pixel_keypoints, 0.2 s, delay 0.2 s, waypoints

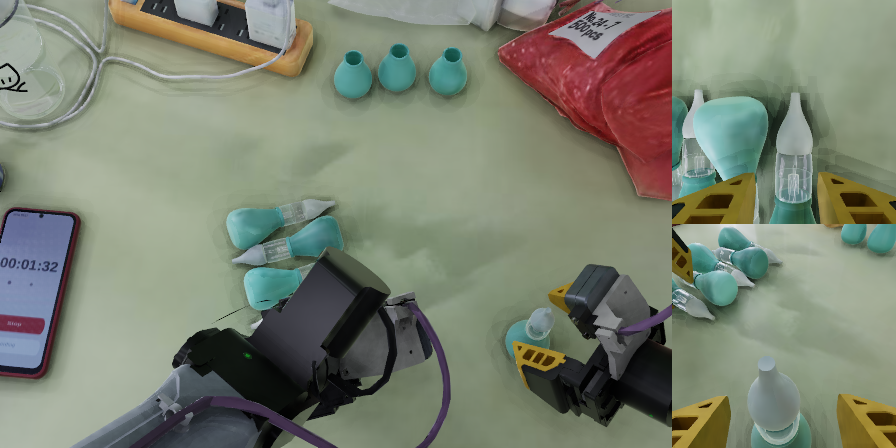R 183 89 762, -70 -35 62, 63 -71 31, 51. L -6 105 792, 21 -4 98, 28 96 -2, 28. Camera 801, 0 -39 -92

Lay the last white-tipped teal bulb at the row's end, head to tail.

R830743495682688491717612487 L458711498496708498483640499
